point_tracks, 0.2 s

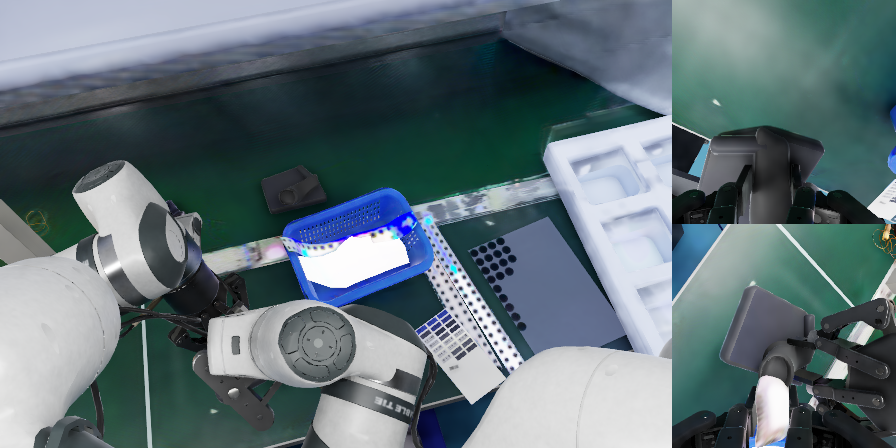R -115 174 859, -29 19 94, -71 -70 -8, 27. L -164 181 916, 33 68 65, 66 -66 35, 37. Camera 1045, 0 -46 -89
0: (273.8, 341.6, 0.747)
1: (270.2, 352.2, 0.861)
2: (247.3, 330.2, 0.857)
10: (194.7, 293.1, 0.838)
11: (245.1, 325.7, 0.926)
12: (219.1, 352.1, 0.906)

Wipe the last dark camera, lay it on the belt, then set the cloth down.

0: (262.5, 354.9, 0.743)
1: (254.0, 357.5, 0.857)
2: (244.1, 348.0, 0.855)
10: (194.8, 292.3, 0.838)
11: (237.0, 333.1, 0.920)
12: (227.9, 342.4, 0.913)
